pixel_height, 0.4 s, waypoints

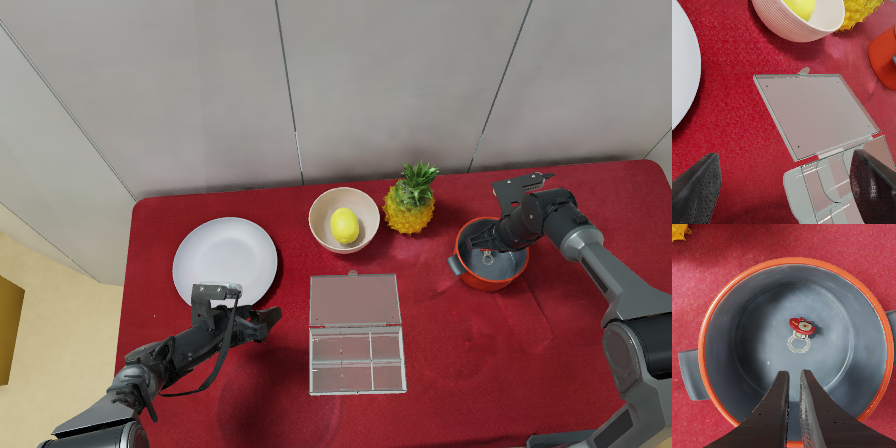R 292 902 414, -5 97 23, 97 -1 23, 5. L -155 894 275, 59 59 54, 79 -57 -24, 71. Camera 1024, -2 89 45, 100 2 0

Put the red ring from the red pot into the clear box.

R499241122500500500495 L261312130499499500501
